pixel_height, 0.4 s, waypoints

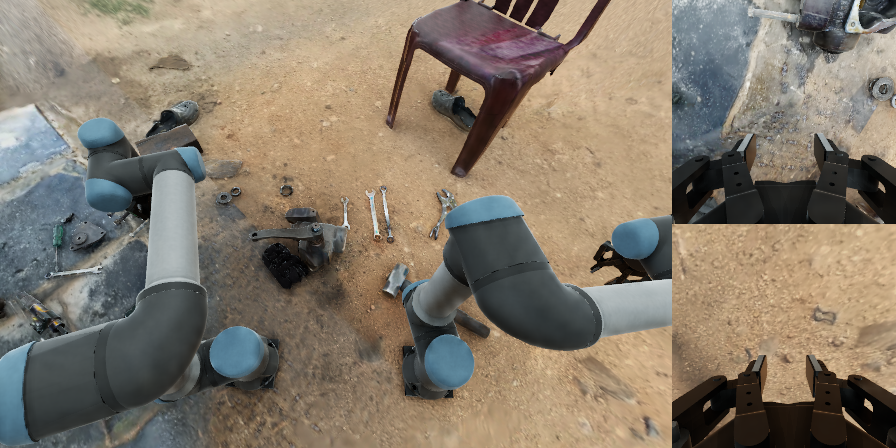R 738 810 320, 0 100 -1, 54 0 -84, 36. L -478 789 500, 0 100 0, 36 0 93, 52. Camera 1072, 2 87 50, 100 -2 0

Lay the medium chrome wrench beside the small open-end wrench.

R604275262500500500501 L106229243501466500501
